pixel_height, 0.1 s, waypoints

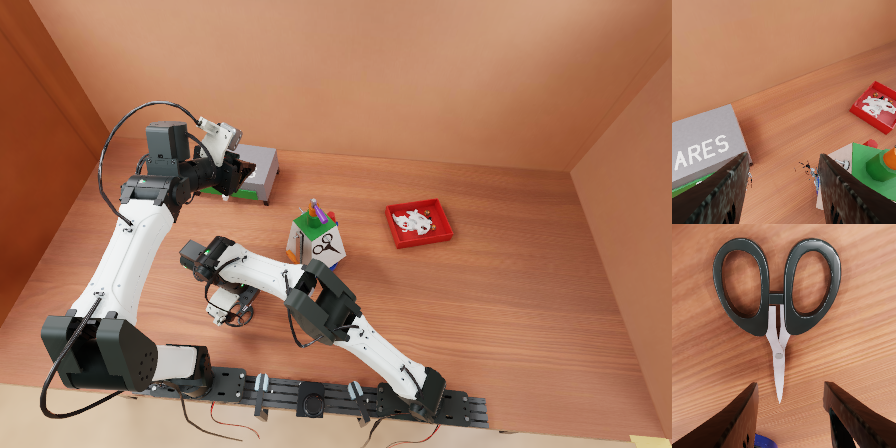R -200 880 377, 10 97 20, -84 -2 54, 42. L -185 586 542, 51 48 71, 82 0 -58, 44. Camera 920, 2 83 55, 100 -2 0

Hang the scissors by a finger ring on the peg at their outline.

R253297013498500497501 L243163334500500500501
